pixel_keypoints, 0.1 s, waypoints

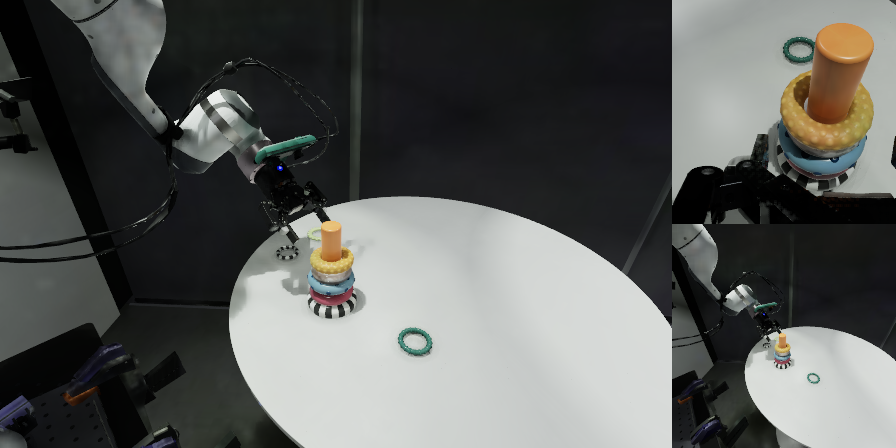R -47 20 716, 59 80 -15, -67 38 -64, 87. Camera 512, -2 -87 -49

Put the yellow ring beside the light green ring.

R445447486494503482458532488
